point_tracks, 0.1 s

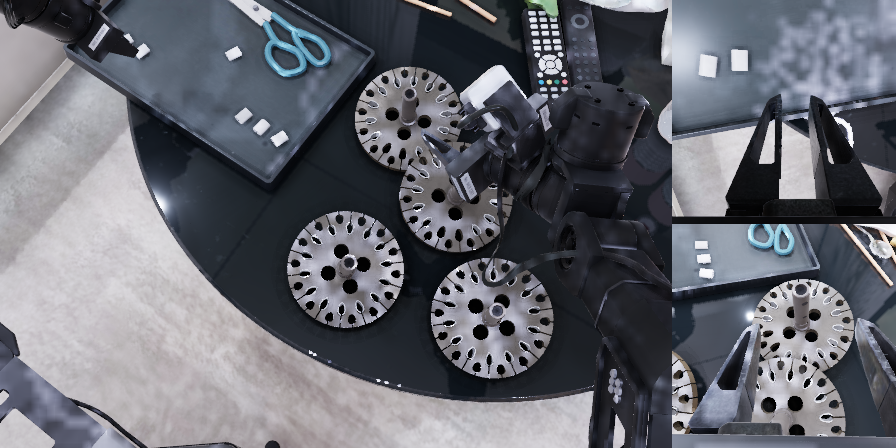R 123 -111 703, -51 -53 68, 76 -65 6, 59. L -257 -217 813, 36 9 93, 69 64 -33, 17. Camera 777, 0 -35 -93
0: (535.6, 172.1, 0.622)
1: (425.7, 141.5, 0.701)
2: (482.5, 93.3, 0.706)
10: (48.1, 4.7, 0.701)
11: (132.2, 52.3, 0.807)
12: (114.2, 35.5, 0.819)

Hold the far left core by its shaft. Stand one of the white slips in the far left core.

0: (517.1, 170.7, 0.626)
1: (413.3, 136.3, 0.707)
2: (473.1, 91.2, 0.711)
10: (35.4, 2.4, 0.716)
11: (119.9, 42.7, 0.823)
12: (98.6, 29.1, 0.835)
